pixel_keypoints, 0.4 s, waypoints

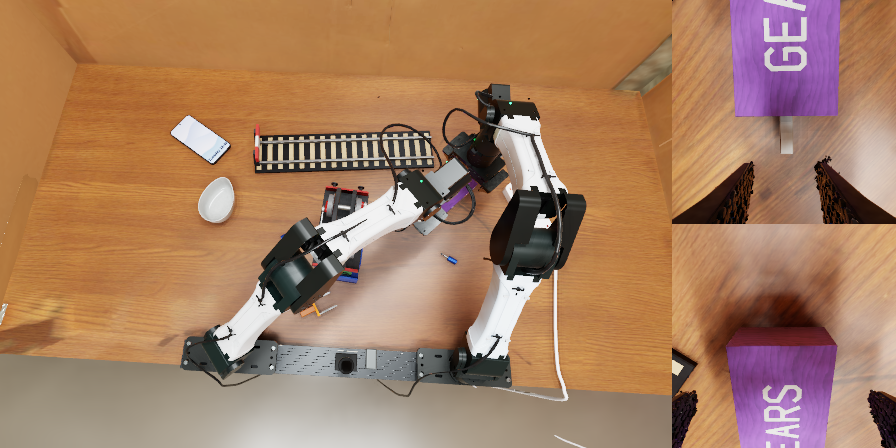R 317 -123 914, 2 29 96, 66 72 -23, 93. L 196 -25 881, 22 10 97, 65 73 -22, 33. Camera 901, 1 -31 -95

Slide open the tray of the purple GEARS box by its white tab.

R644397529609407526644457525 L583477531592502526575474528
